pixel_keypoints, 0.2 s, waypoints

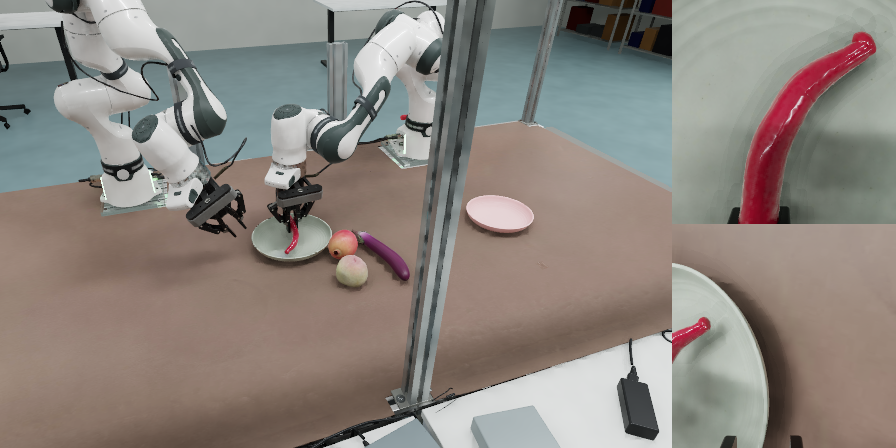R -256 12 1217, 42 61 67, -77 63 -9, 30. L -126 8 1340, -2 82 57, -91 22 -35, 20. Camera 775, 0 -84 -55

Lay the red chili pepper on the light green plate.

R375463500409499500396515500 L457459497456515499463513494
